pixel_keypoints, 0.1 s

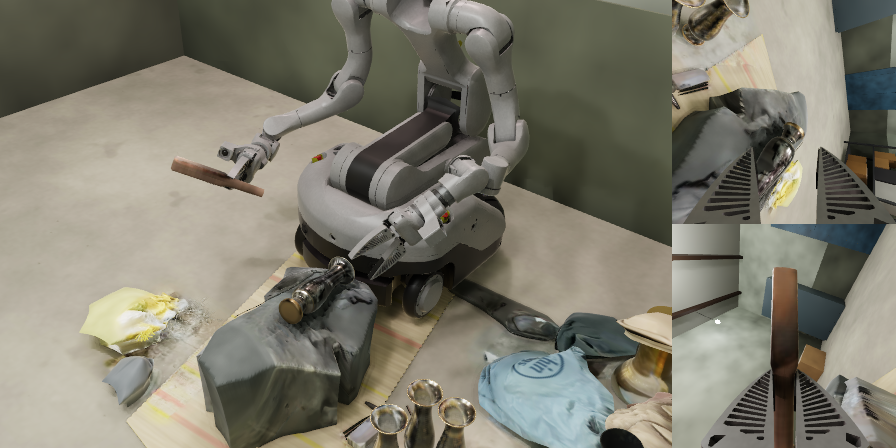R -293 -119 1944, -18 38 -91, -40 81 42, 27. L 68 98 1712, -76 65 6, -54 -58 -61, 79. Camera 1470, 0 -83 -56

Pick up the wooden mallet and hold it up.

R408416500396431503394440497 L569474499517488500536533500
